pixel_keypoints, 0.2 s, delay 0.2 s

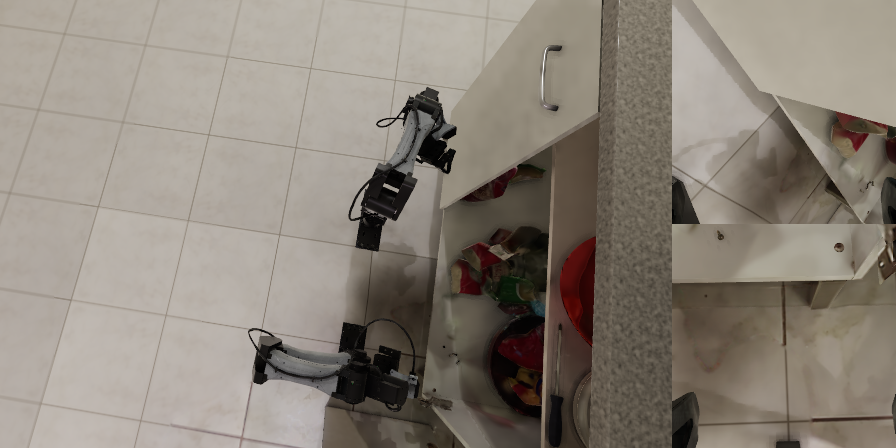R 176 439 975, 55 24 80, -17 97 -17, 97. L 298 -181 997, 50 46 73, 58 44 -68, 98. Camera 1169, 0 -18 -98

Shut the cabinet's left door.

done
